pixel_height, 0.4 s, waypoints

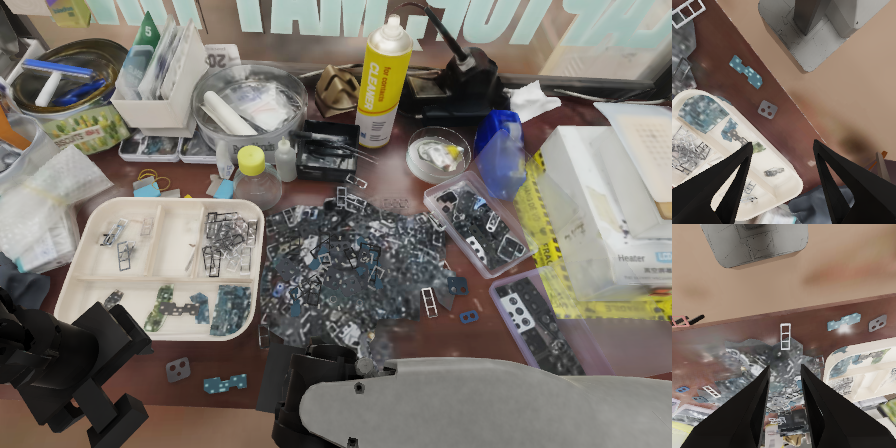R -13 500 37, -9 99 14, -98 -11 16, 36. L -240 496 42, 12 99 -6, -65 3 -76, 72. Camera 586, 4 89 45, 100 -5 0

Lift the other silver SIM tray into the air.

R300377068498501488503 L107373087508503513502
